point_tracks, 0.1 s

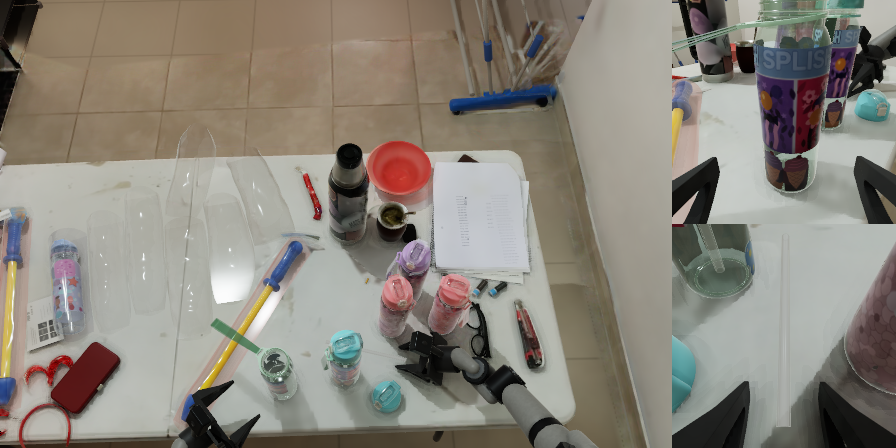R 150 301 1361, -82 10 57, 22 -86 47, 43. L -192 363 1233, 76 -55 36, 65 66 -37, 87. Camera 1354, -1 -48 -88
0: (451.5, 359.2, 1.293)
1: (399.8, 371.0, 1.346)
2: (404.6, 344.4, 1.375)
10: (192.7, 441.4, 1.190)
11: (258.0, 422.1, 1.213)
12: (226.7, 381.8, 1.253)

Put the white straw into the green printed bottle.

0: (450.9, 359.4, 1.296)
1: (399.5, 371.1, 1.350)
2: (404.2, 344.7, 1.379)
10: (192.7, 441.4, 1.190)
11: (258.2, 422.3, 1.213)
12: (226.5, 381.6, 1.253)
